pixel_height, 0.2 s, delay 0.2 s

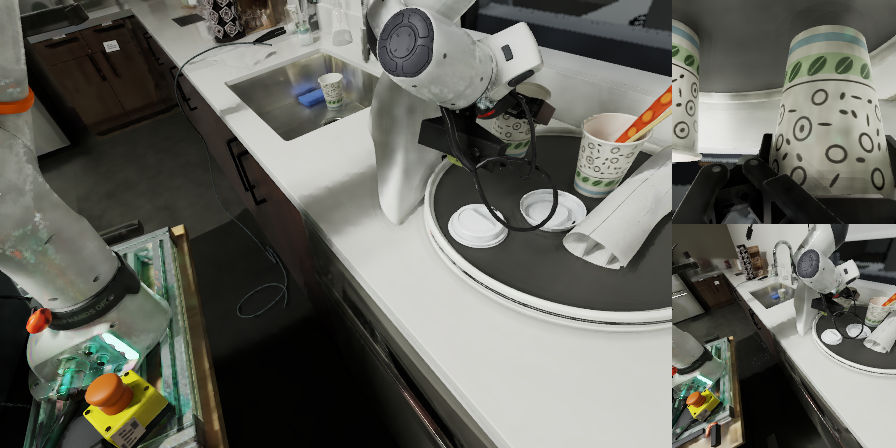R 264 343 605, 62 59 52, -64 0 77, 79. Camera 473, -11 67 73, 99 16 0

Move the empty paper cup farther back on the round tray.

R534121099500509500501
